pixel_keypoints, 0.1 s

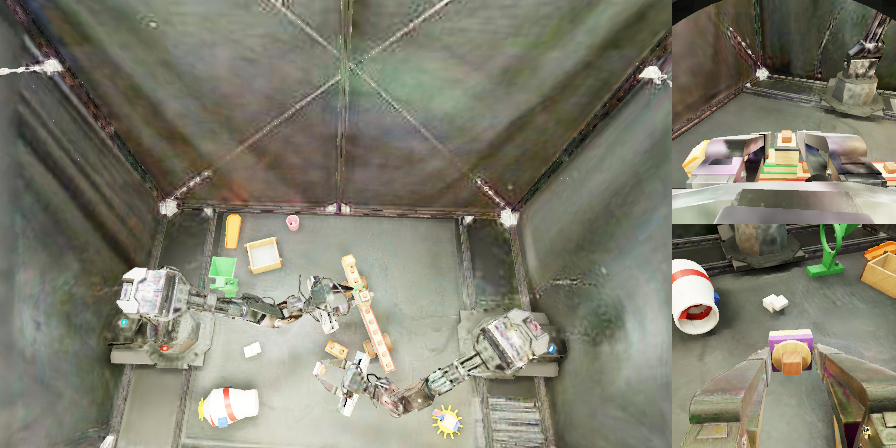R -36 382 1037, -88 -20 43, 37 -86 35, 30. L 46 197 1096, 90 -17 40, 34 85 -41, 27. Camera 1244, 2 -44 -90

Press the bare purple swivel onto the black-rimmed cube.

R533739513493705521497696510 L477623500519616501514597498
